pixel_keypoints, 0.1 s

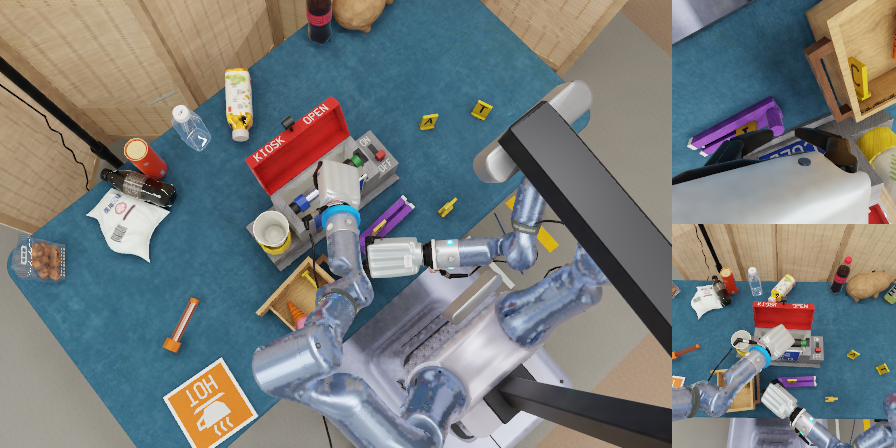R 84 78 1188, -31 -6 95, -92 26 -28, 22, tips -2 79 129, 0 124 135, -11 89 83, -29 88 80, -49 93 78. L 6 -59 1120, -1 21 98, 7 -98 21, 34, tips 8 67 134, 10 123 141, 16 85 84, 33 86 78, 51 92 73. Camera 1292, 1 -22 -98

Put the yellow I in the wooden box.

R566545497555541499535544497 L503434500504438501502479499t500501500i500499500r500500500
